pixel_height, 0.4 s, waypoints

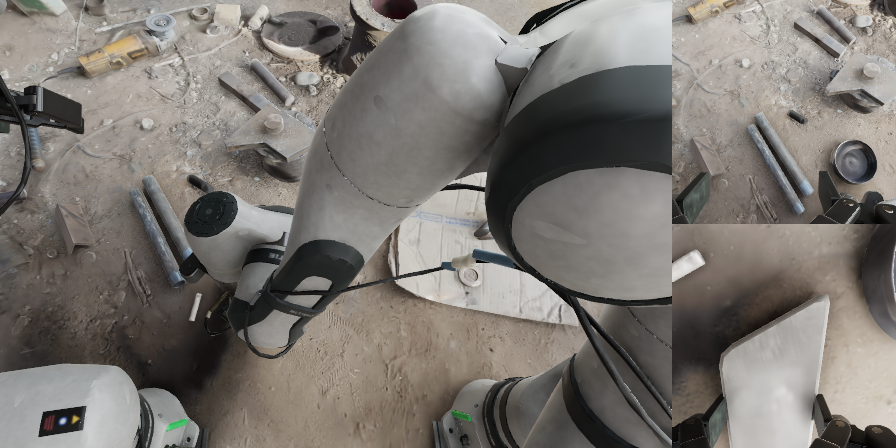R -135 739 229, 1 100 0, 55 0 84, 72. L -362 360 340, -2 87 49, 100 1 2, 89. Camera 759, 3 87 49, 100 -4 0

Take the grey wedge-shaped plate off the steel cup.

R258302014500500500459
